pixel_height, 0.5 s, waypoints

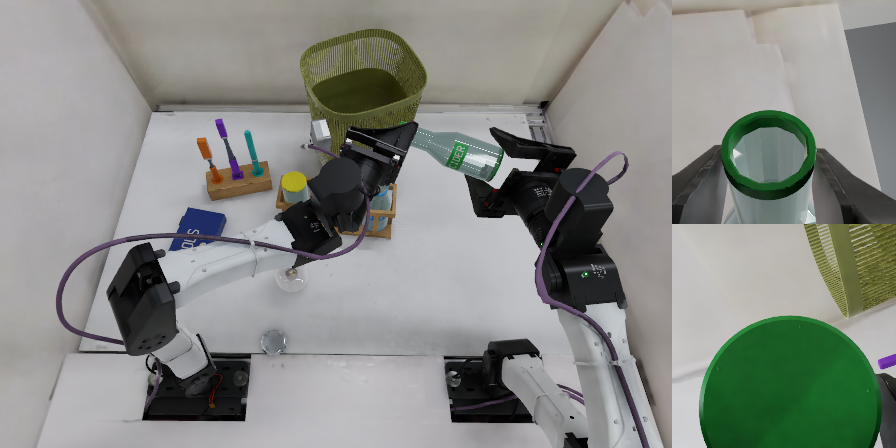R 243 563 451, -17 20 97, -23 94 -23, 89. L 111 555 494, 39 -10 92, 6 -99 -13, 34. Camera 940, -1 87 50, 100 1 0

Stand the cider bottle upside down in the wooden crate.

R486158370499501501501 L406134385500501500485
